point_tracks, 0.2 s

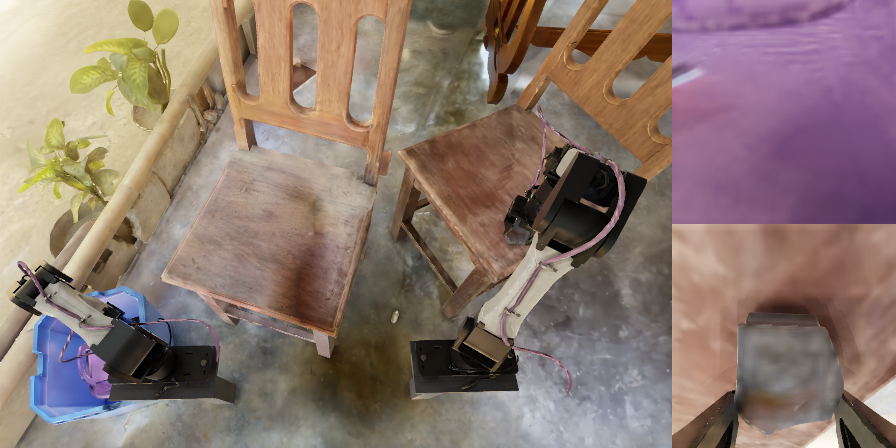R 438 28 943, -8 59 81, 85 46 -25, 49. L -579 365 1233, 14 48 87, -26 -83 50, 15. Camera 1367, 0 -47 -88
0: (543.1, 204.4, 0.846)
1: (504.2, 228.9, 0.952)
2: (532.1, 242.3, 0.934)
10: (129.4, 330.8, 1.129)
11: (152.1, 334.7, 1.242)
12: (152.4, 345.4, 1.225)

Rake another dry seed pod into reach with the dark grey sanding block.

0: (545.0, 202.3, 0.839)
1: (506.5, 227.7, 0.944)
2: (532.8, 240.3, 0.927)
10: (129.4, 330.8, 1.129)
11: (152.1, 334.8, 1.242)
12: (152.4, 345.3, 1.225)
